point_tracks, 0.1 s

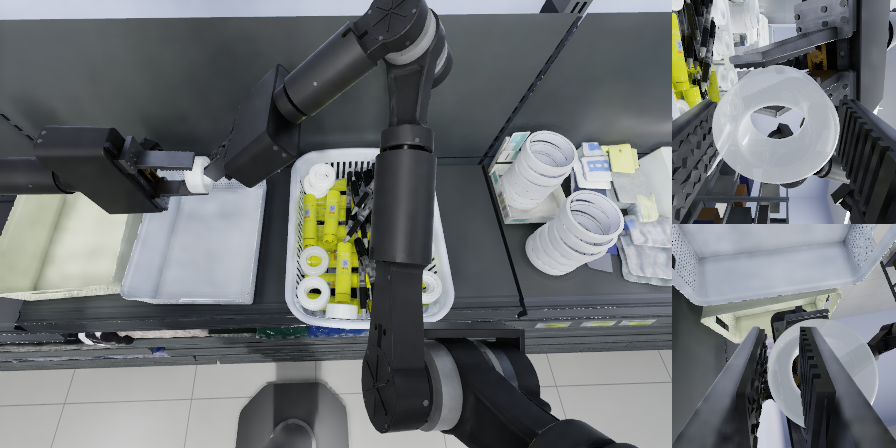R -164 -79 430, -77 40 49, 3 80 -60, 14. L -191 -65 418, 100 -1 3, 2 -45 -90, 52. Camera 554, 2 -45 -89
0: (275.9, 116.8, 0.371)
1: (218.5, 157.9, 0.441)
2: (213.5, 175.3, 0.420)
10: (99.3, 175.6, 0.414)
11: (180.6, 157.7, 0.386)
12: (201.6, 189.5, 0.450)

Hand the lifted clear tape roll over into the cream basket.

0: (278.5, 117.6, 0.373)
1: (220.8, 162.0, 0.439)
2: (217.8, 172.1, 0.427)
10: (99.5, 176.3, 0.414)
11: (182.8, 161.2, 0.391)
12: (200.3, 187.7, 0.445)
